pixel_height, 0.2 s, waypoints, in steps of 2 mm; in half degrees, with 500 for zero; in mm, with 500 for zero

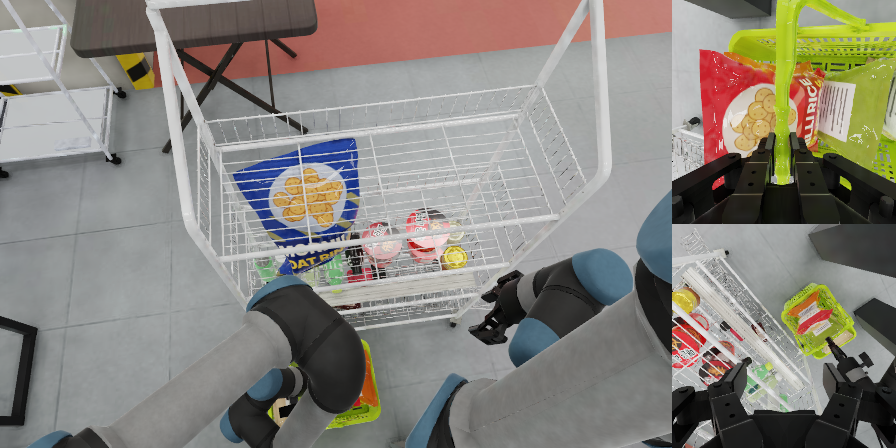R 285 821 193, -26 97 4, -48 -9 -88, 67. L -46 1308 112, 42 91 8, -89 42 -19, 11. Camera 1651, 0 91 42, 100 -1 0

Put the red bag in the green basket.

R482314415500500500501 L317383169500500500489
